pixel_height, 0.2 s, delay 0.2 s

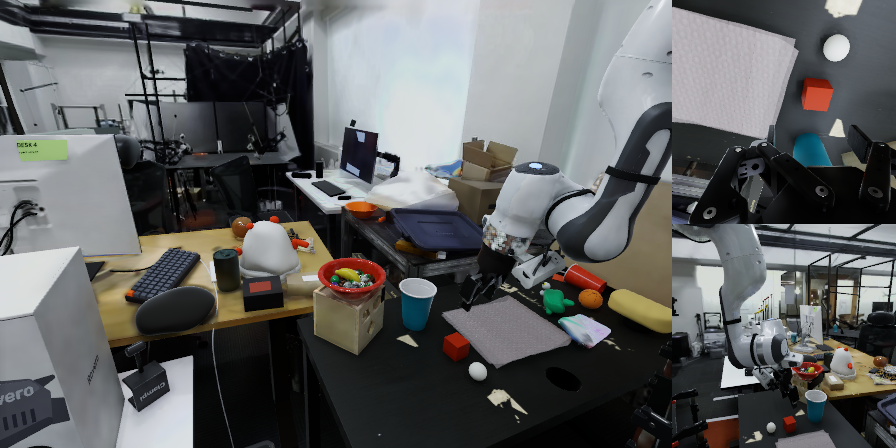R 338 443 663, -10 97 20, -84 2 -54, 79. Camera 597, 0 35 94, 100 0 0

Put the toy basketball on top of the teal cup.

R493285141502505487501
